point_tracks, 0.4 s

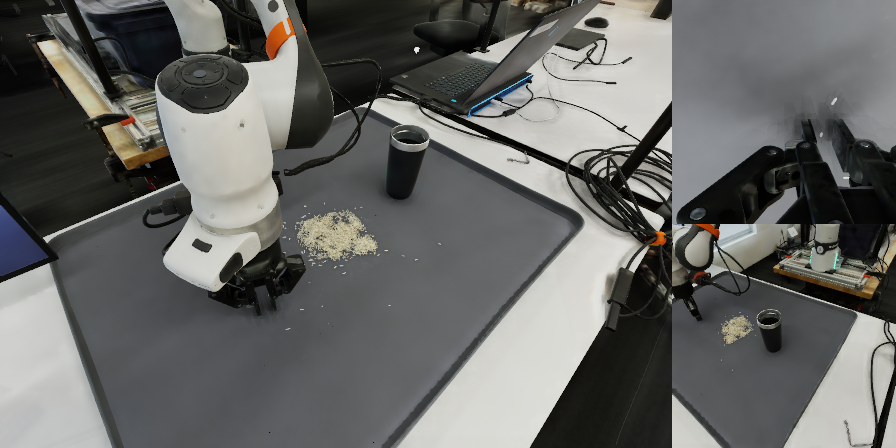R -109 123 501, -2 69 72, 94 -23 24, 19. Camera 463, 2 -69 -72
0: (252.2, 255.9, 0.414)
1: (252.6, 307.8, 0.496)
2: (277.7, 300.6, 0.506)

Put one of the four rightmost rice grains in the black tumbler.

0: (252.6, 257.9, 0.418)
1: (253.4, 309.5, 0.499)
2: (277.5, 302.5, 0.508)
